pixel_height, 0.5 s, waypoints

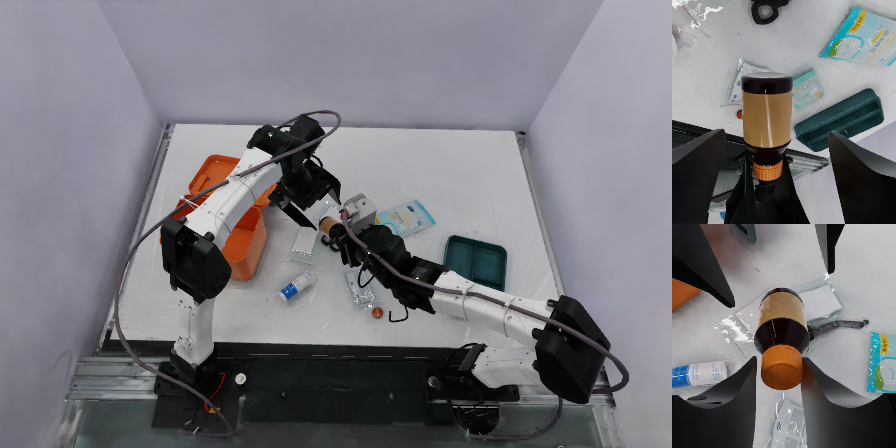R 19 793 442, -51 35 79, 84 0 55, 27. L -30 785 501, 22 96 14, 67 -25 69, 75. Camera 978, 0 86 51, 100 0 0

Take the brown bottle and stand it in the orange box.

R344237181499500499488 L325215189501500500493
